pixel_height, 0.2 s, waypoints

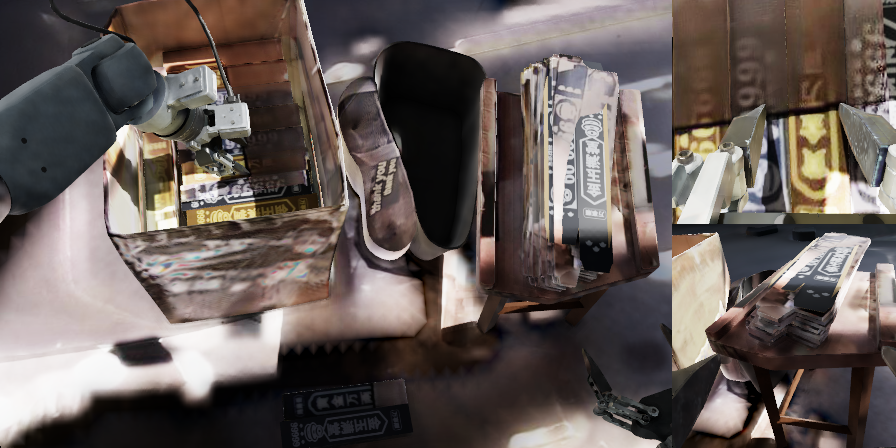R 340 833 215, -29 26 92, 95 2 30, 101. L -143 973 534, 40 90 15, 13 10 -99, 48. Camera 1215, 0 92 40, 100 0 0

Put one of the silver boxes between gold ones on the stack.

L244161237499500500499
